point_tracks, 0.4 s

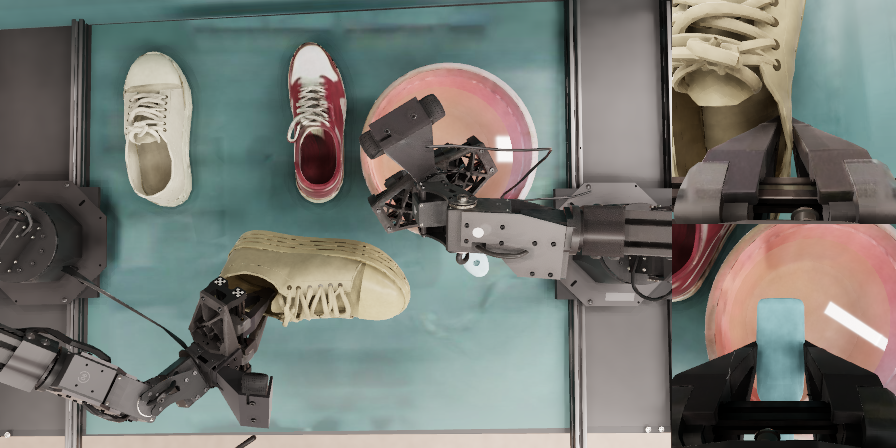R 113 -77 686, -6 -39 92, 85 -50 -15, 31. L -93 102 688, 58 -46 67, -6 80 60, 3. Camera 854, 0 -3 -100
0: (440.8, 196.9, 0.575)
1: (402.6, 177.0, 0.689)
2: (435.0, 157.9, 0.682)
10: (201.6, 353.0, 0.608)
11: (268.4, 304.0, 0.695)
12: (268.0, 292.0, 0.681)

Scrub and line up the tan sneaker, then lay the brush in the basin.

0: (464.4, 165.5, 0.578)
1: (429.1, 152.5, 0.692)
2: (440.7, 143.3, 0.690)
10: (228.4, 325.2, 0.605)
11: (298.2, 275.9, 0.679)
12: (298.6, 266.4, 0.665)
